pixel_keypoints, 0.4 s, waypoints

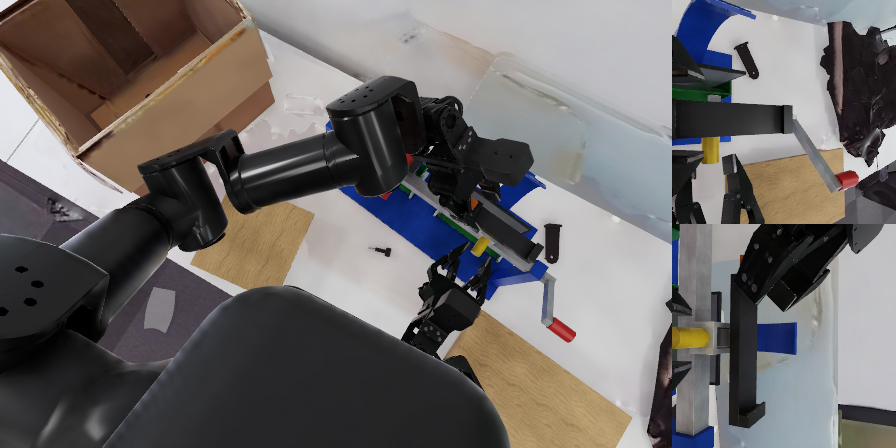R 239 57 747, 59 -70 41, 79 60 -13, 35. L 238 -23 704, 57 56 60, -61 78 -15, 52. Camera 966, 0 -20 -98

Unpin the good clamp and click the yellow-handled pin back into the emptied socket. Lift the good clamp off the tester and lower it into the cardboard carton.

R608617502628522502656554501 L621428525636522522661468523
